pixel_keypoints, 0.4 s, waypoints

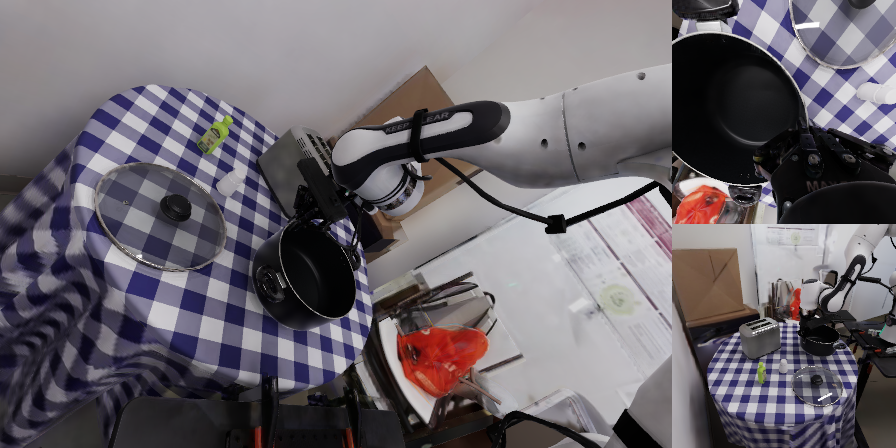R -102 3 726, -72 52 46, -47 -85 23, 4. Camera 512, 73 -52 -45

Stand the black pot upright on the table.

R486471513451517511449508509
